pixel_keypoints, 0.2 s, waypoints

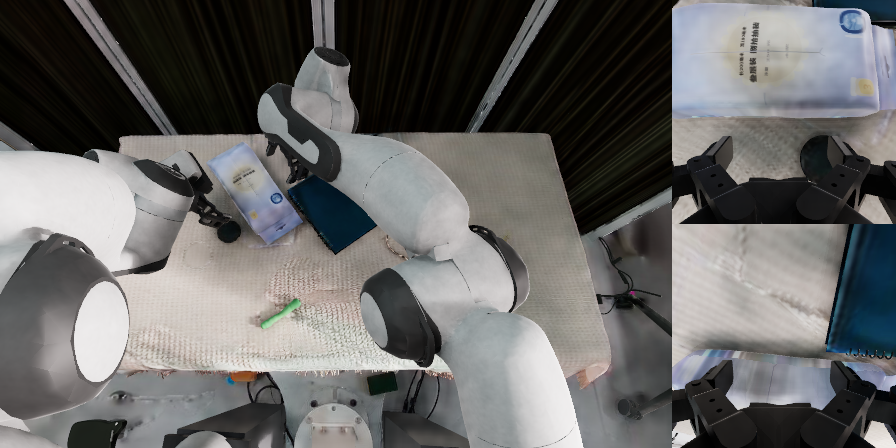R -140 -142 932, -40 50 76, 58 79 -21, 85. L -283 -48 893, 34 11 93, 58 75 -30, 85. Camera 869, 0 -37 -93

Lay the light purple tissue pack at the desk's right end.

R456379522430401520452448523 L358459546400495541380449539
